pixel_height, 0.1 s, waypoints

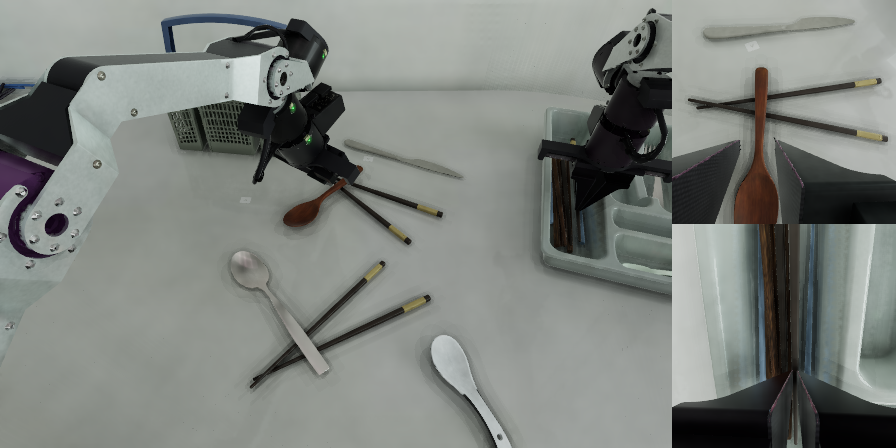R 360 429 459, 0 100 1, 95 0 -31, 4. L -22 407 501, 31 88 37, 77 0 -64, 25. Camera 467, 0 72 70, 100 0 0

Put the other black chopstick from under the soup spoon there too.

R580204037500500499512 L323176059500500500501
